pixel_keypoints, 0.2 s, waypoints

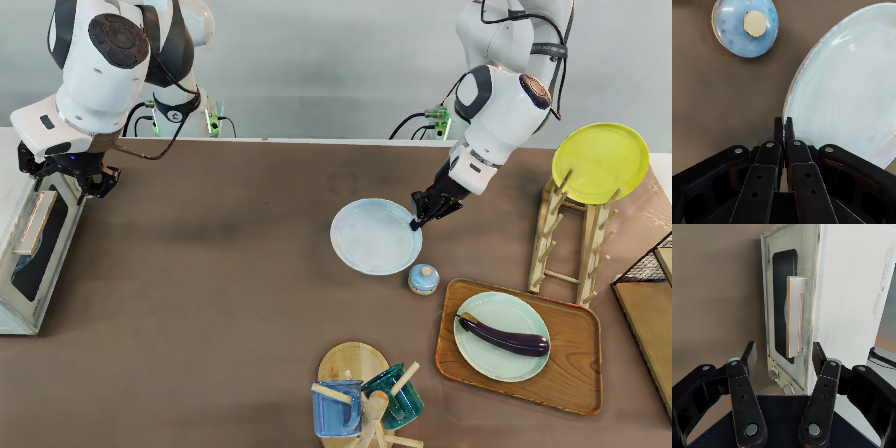R -455 -53 794, -57 49 66, -82 -32 -48, 60. L 165 0 986, -45 63 63, -83 -3 -56, 3. Camera 890, 6 -59 -81

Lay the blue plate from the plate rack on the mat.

R243388502251464500202440503 L585467524551525523557524520
